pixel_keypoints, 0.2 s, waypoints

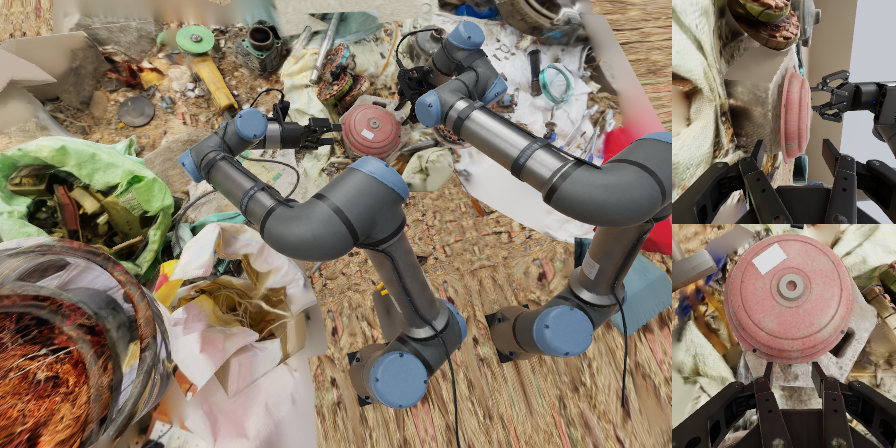R 198 -326 1145, -35 36 86, -39 -90 21, 46. L -1 -260 1112, 92 -10 37, 32 -32 -89, 68. Camera 1051, 12 -29 -95

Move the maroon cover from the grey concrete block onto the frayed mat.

R583305507565356507557333506 L468368510512354506501380512
